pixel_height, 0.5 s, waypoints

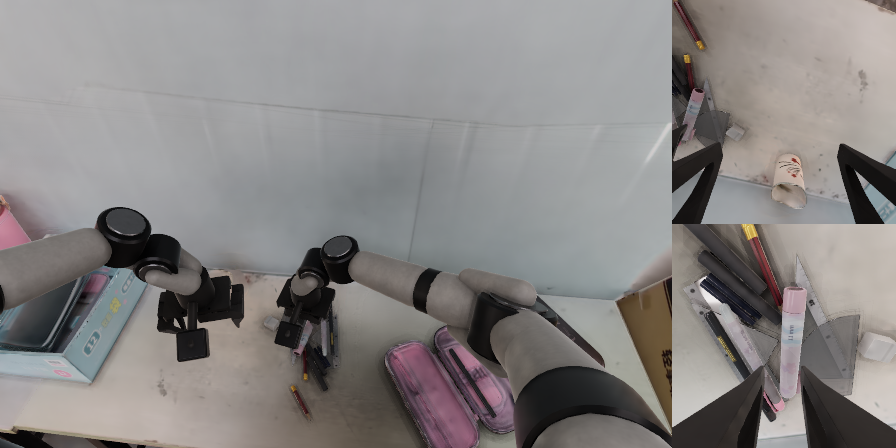R -69 740 458, 0 100 0, -95 0 30, 28. L -231 621 378, 1 100 0, -99 1 -17, 89. Camera 792, -1 70 71, 100 2 0

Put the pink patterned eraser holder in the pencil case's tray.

R306323043500500500501 L211326171500500499500
